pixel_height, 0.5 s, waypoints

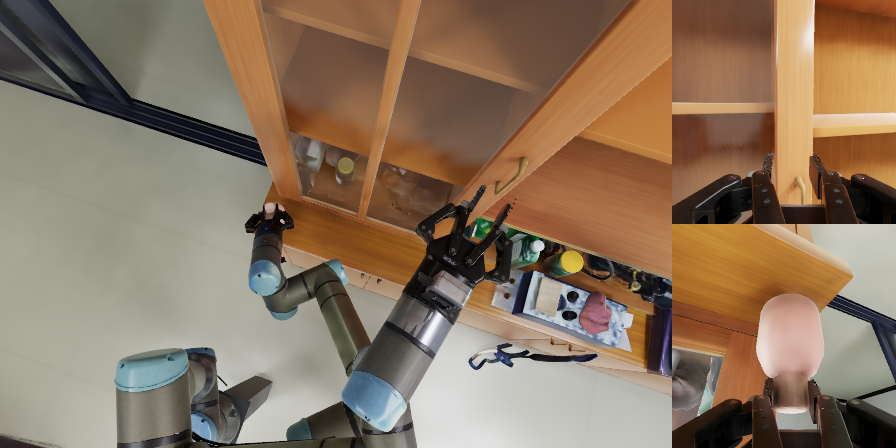R -188 1247 363, -8 64 76, -99 1 -10, 33. L 214 580 176, 56 0 83, 83 0 -56, 36. Camera 1363, 0 97 25, 100 0 0

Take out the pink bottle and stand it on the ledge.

R269212078500500500467 L490205783500500500500
